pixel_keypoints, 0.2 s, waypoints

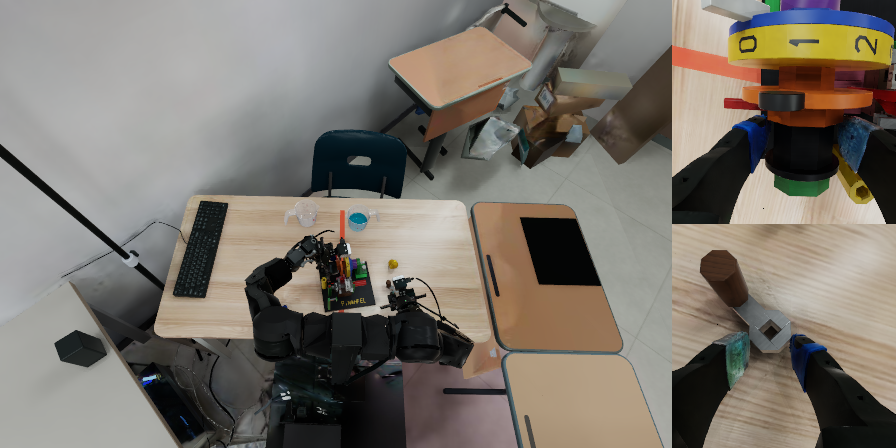R 229 253 1306, -8 -21 98, 96 -27 2, 26. L -3 152 1269, 41 41 82, 17 85 -50, 44. Camera 1268, 2 -50 -87

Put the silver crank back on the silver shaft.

R570621499558601500564599499 L485546500500567509499559491
